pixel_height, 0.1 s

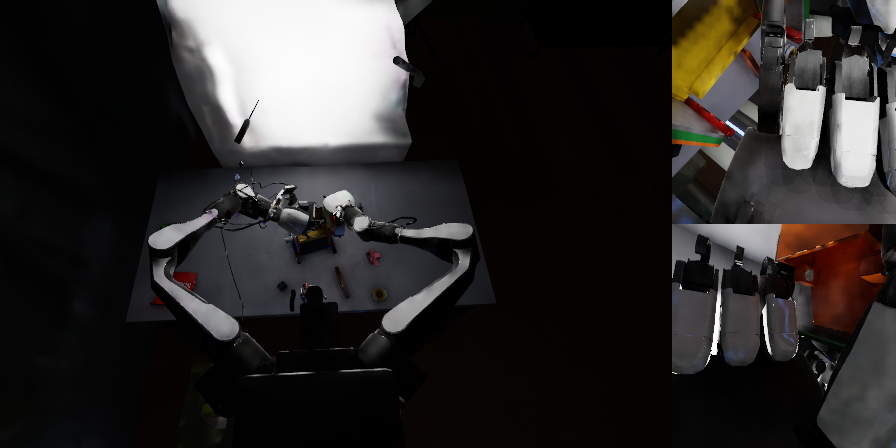R 3 1132 624, -54 83 -16, 30 1 -95, 62, tips 37 118 72, 41 30 80, 24 76 9, 40 74 -4, 55 73 -17. L -79 1060 642, 21 84 49, 78 16 -61, 89, tips 25 -130 75, 28 -14 80, 19 -71 12, 33 -72 -1, 47 -71 -13. Camera 1194, 1 88 48, 100 -1 0

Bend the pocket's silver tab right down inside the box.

R333224062499499501457t500500500i500499500m500500500 L309211120500499501505t500501500i500499500
